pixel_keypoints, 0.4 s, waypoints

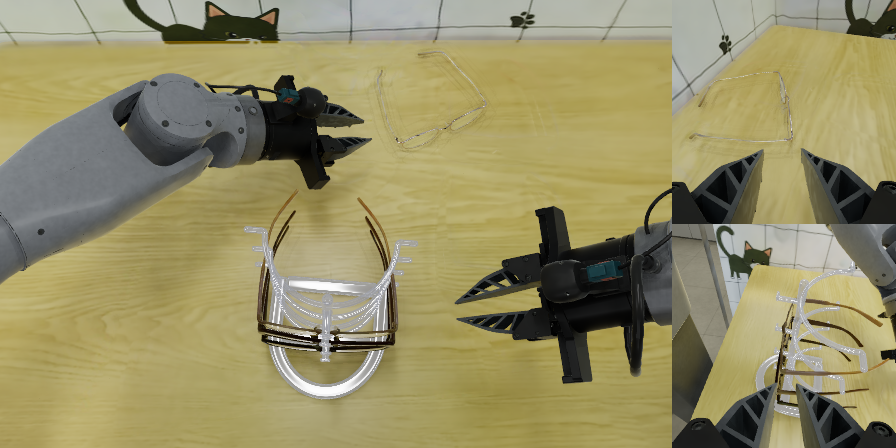R 117 75 611, -79 21 57, -7 -96 27, 13. L 27 -111 857, 80 -8 59, 32 89 -31, 25. Camera 849, 0 -32 -95

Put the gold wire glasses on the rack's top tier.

R775603494639655501637607499 L460374514546398511532348513
